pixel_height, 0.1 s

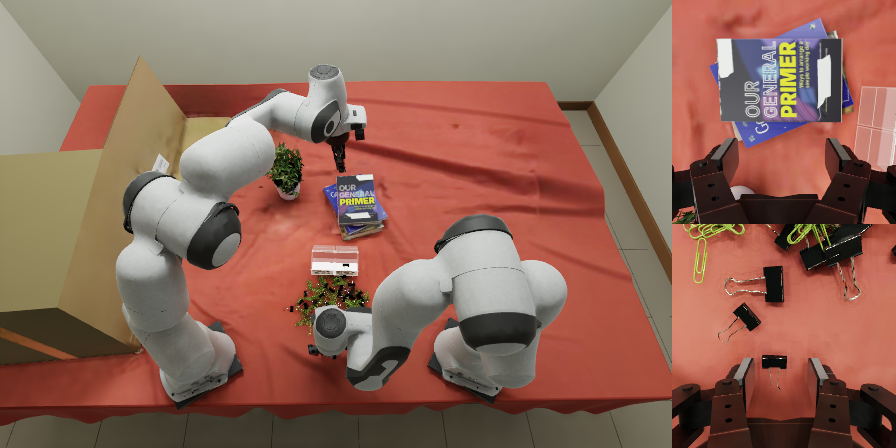R -7 1148 193, 0 100 -1, 98 1 18, 38. L 22 879 713, 14 99 1, 5 0 -100, 60. Camera 1181, 1 88 48, 100 -1 0

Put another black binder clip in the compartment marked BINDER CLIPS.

R330352022501501500499 L341160301500500500499
